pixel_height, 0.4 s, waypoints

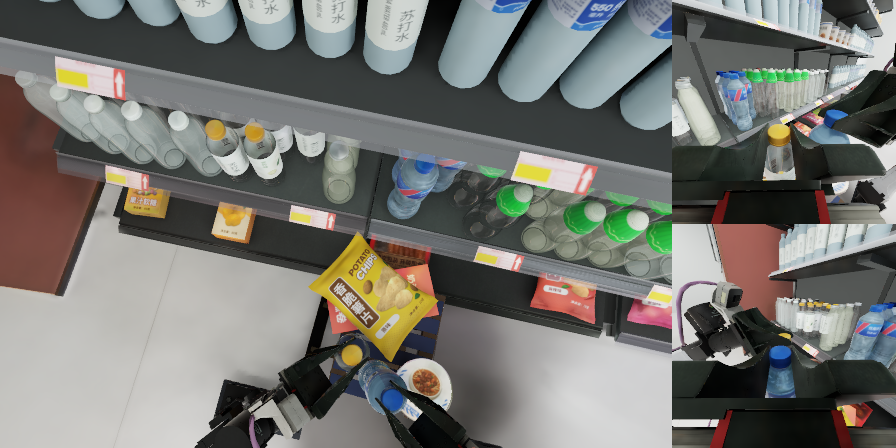R 84 722 -93, -67 -39 63, 69 -1 73, 30. L 30 739 -30, 76 -38 53, 57 -1 -82, 33. Camera 1262, 0 97 23, 100 0 0

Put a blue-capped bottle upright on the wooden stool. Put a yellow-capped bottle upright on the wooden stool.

R382404492499496500473 L364358464498500505474
